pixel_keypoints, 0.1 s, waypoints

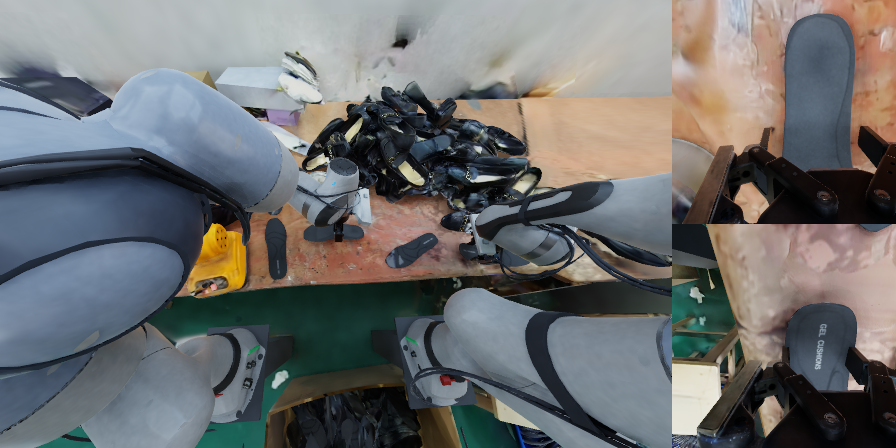R 522 107 721, -3 47 88, 10 -88 47, 59. L 7 22 753, -3 47 88, 0 88 -47, 87. Camera 701, 2 -47 -88

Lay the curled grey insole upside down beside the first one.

R669507379643544401639518394 L502477446502524448502483459
